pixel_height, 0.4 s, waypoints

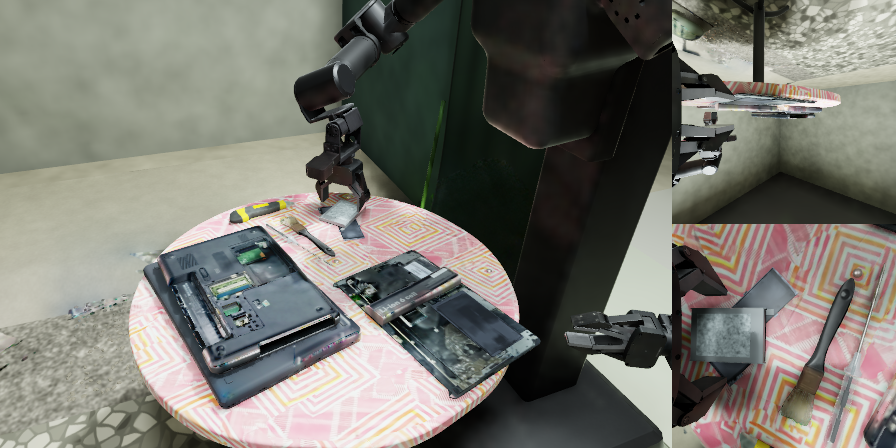R 16 608 1041, 0 100 1, -87 0 50, 92. L 410 601 610, -98 0 19, -1 -100 0, 31. Camera 636, 0 54 84, 100 0 0

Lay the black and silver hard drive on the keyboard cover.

R343211016500502500501 L578331035500500500499
